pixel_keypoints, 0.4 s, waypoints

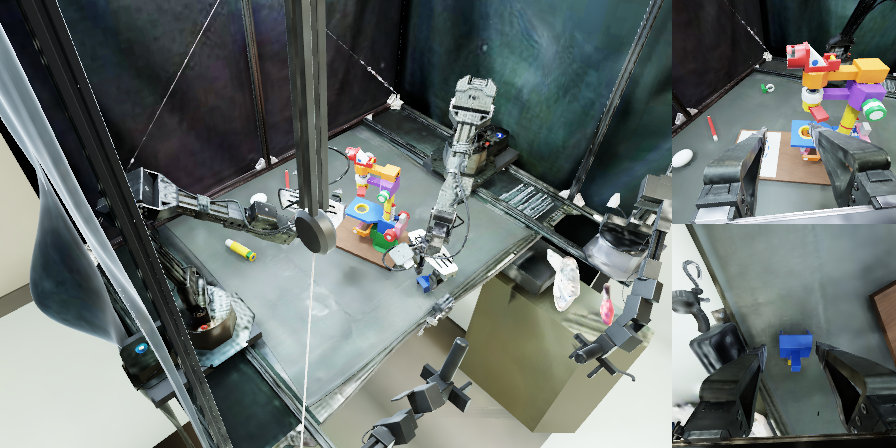R 228 141 1239, -8 75 66, -44 -62 65, 51. L -18 -83 1178, 37 -48 79, 92 26 -28, 44. Camera 1017, 0 -71 -71

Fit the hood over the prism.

R599537511597601513581572512 L472483500506455499480443501
